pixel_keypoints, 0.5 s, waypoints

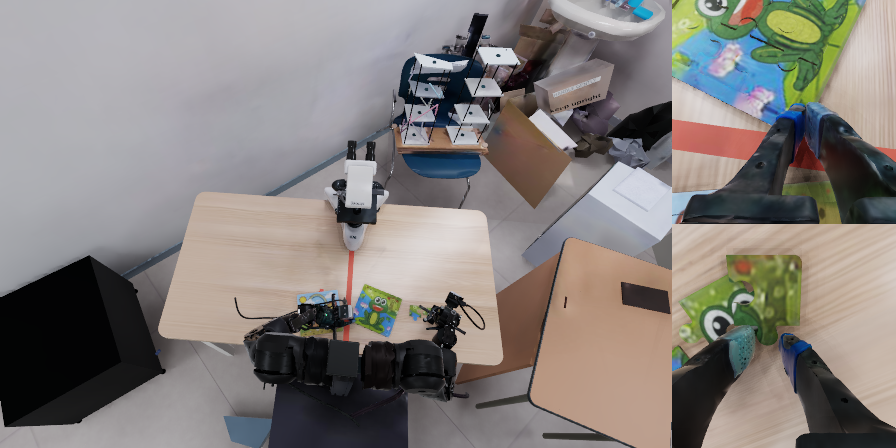R 360 339 1295, 11 28 95, 84 49 -24, 20. L 59 339 1292, 79 25 56, 5 89 -46, 0. Camera 1319, 1 -46 -89

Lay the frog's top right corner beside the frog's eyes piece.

R607642500598641498605646502 L489639500517649501517640501
